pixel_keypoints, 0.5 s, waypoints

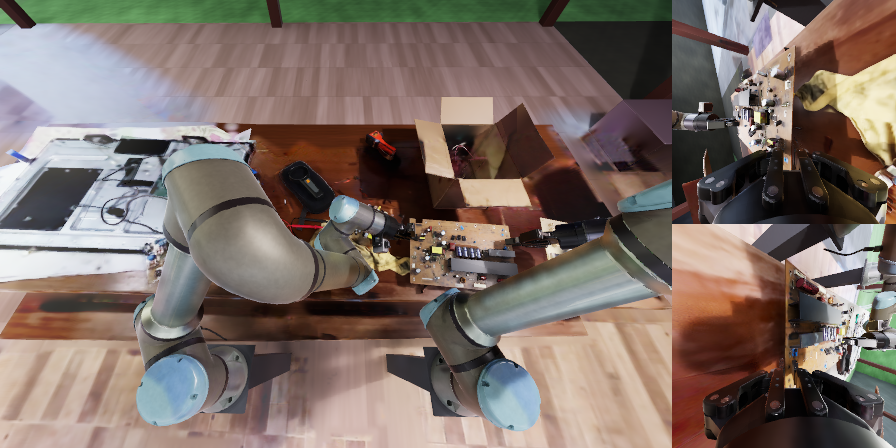R 583 61 762, -69 18 70, -72 -31 -63, 14. L 258 45 778, 80 28 53, -59 23 77, 15. Camera 775, -1 -48 -88

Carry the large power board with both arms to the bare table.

R751521501700530495698528507 L579507503597522495603521510
